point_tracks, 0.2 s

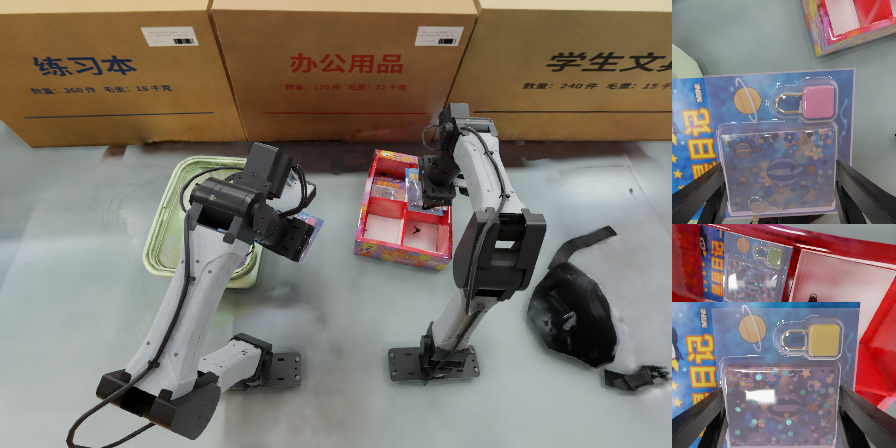R 216 -76 855, -13 35 93, 1 94 -35, 69. L -91 23 664, 17 19 97, 88 41 -24, 69. Camera 867, 1 -49 -87
0: (445.8, 168.3, 0.744)
1: (423.2, 176.6, 0.871)
2: (426.9, 209.9, 0.839)
10: (264.5, 224.2, 0.548)
11: (308.4, 246.0, 0.654)
12: (268.1, 226.3, 0.675)

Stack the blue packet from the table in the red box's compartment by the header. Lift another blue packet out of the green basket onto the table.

0: (455.6, 159.2, 0.767)
1: (432.9, 163.4, 0.893)
2: (429.7, 194.3, 0.871)
10: (297.4, 233.9, 0.539)
11: (335.1, 255.3, 0.644)
12: (296.9, 234.8, 0.665)
